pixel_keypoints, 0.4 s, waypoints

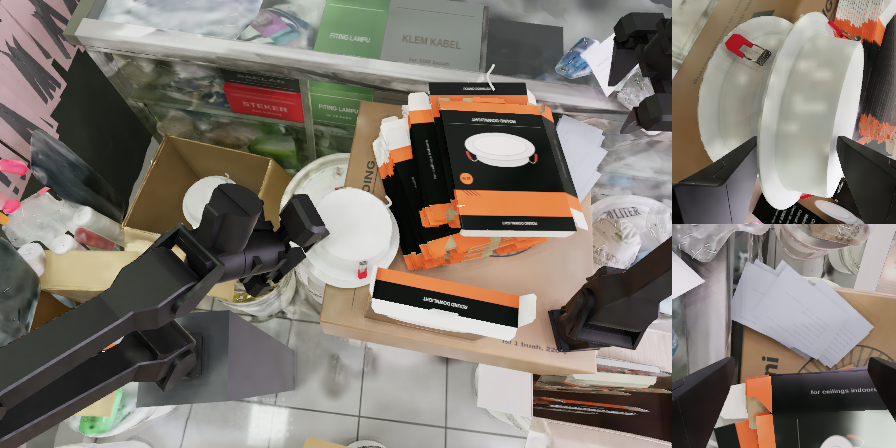R 435 -183 629, 2 38 92, -4 92 -38, 86. L -34 29 637, 69 -11 72, 55 -57 -61, 48. Camera 684, -2 -36 -93

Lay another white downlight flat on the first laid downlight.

R841229499775281499790365499 L422538501502498499462554523
